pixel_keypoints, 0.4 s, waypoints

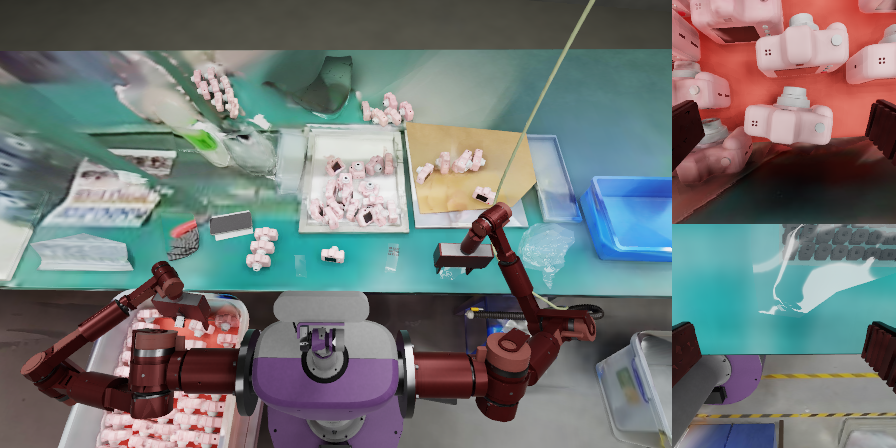R 394 156 1281, 1 50 87, 100 3 -2, 92. L -489 344 1298, 4 72 69, -98 -9 15, 92. Camera 1284, -2 -48 -88

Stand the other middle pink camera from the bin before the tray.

R626545499599567499632569499 L356635541352653544378662547
